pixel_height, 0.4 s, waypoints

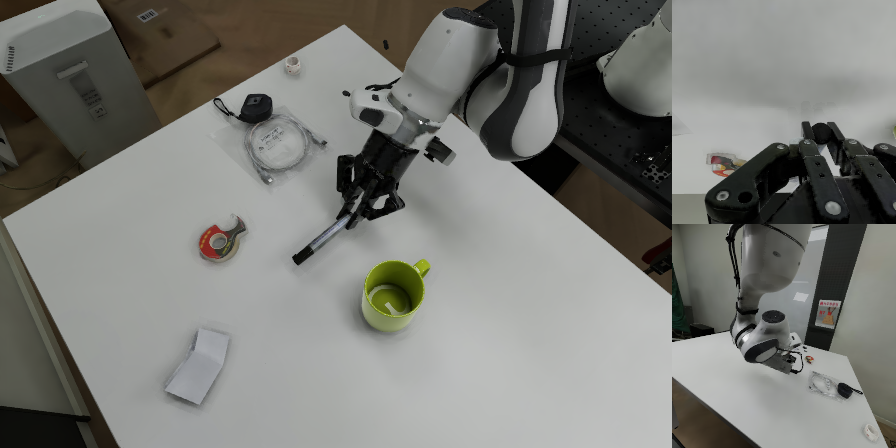R 19 652 344, -43 81 -40, 66 -2 -75, 18. Camera 691, 0 89 45, 100 0 0

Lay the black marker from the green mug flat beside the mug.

R341223021499499505519
